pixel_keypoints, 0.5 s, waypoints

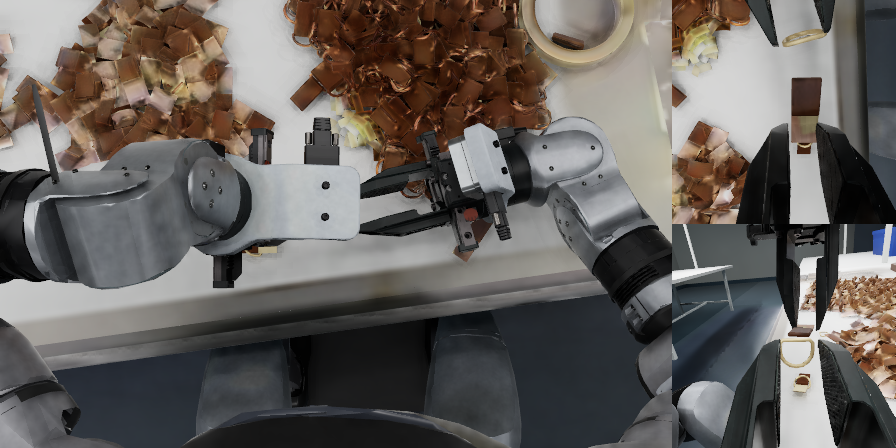R 19 -8 615, -97 23 -10, -25 -95 18, 19. L -38 -2 615, 32 9 94, 0 100 -9, 14. Camera 715, -3 -8 -100

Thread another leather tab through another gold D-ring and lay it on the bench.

R670427497527497499521460492 L381465498453511499453473496
